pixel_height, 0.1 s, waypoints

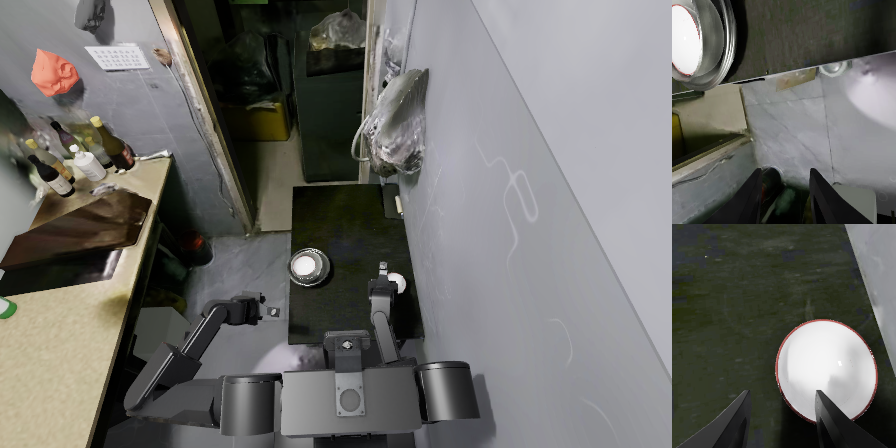R 166 1204 532, 18 75 64, 98 -12 -13, 39. L -260 1149 437, 25 86 45, -12 48 -87, 30. Camera 1278, -1 83 55, 100 1 0

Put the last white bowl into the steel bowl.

R384282054498499500502 L262305129501499500501
